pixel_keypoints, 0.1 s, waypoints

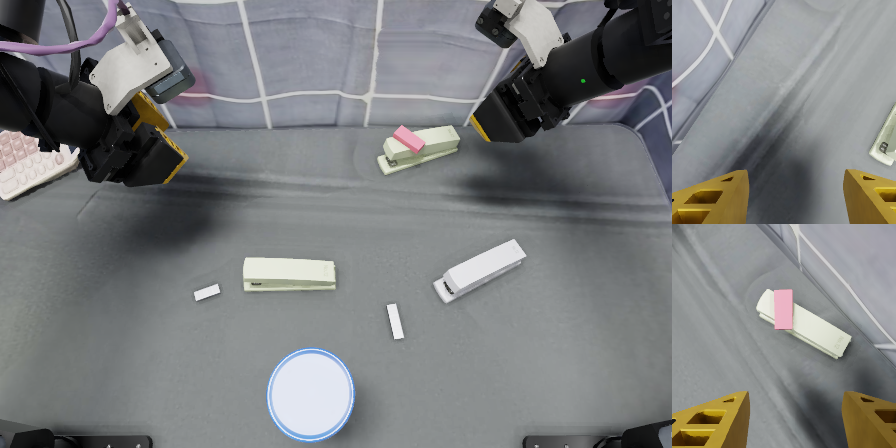R 176 -132 491, -48 10 87, 63 -65 42, 43. L -181 -89 464, 48 7 87, 54 76 -36, 45. Camera 554, 0 -41 -91

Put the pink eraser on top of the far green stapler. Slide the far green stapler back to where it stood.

R766253477642343480668298481 L215325499346411499320344501
